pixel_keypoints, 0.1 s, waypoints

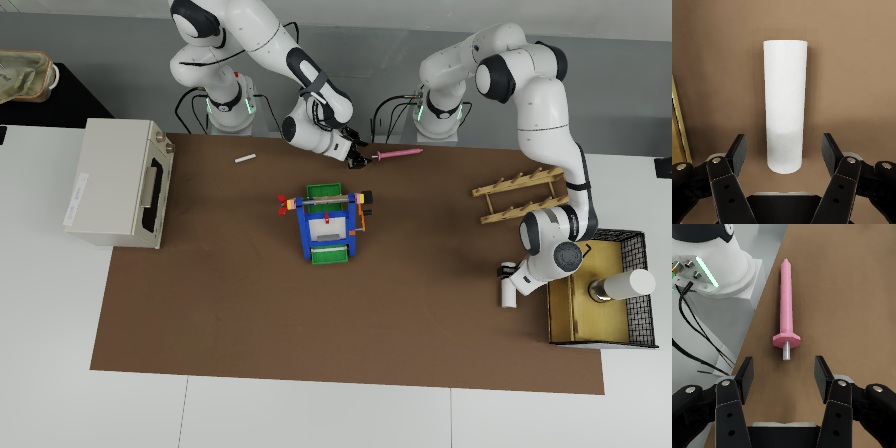R 104 -239 1520, 70 7 71, 17 95 -26, 60. L 549 163 1390, 0 27 96, -100 -8 2, 72. Camera 1449, 0 -27 -96

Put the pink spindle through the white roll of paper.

R513387515534380515539416513 L693568500664576500691580500
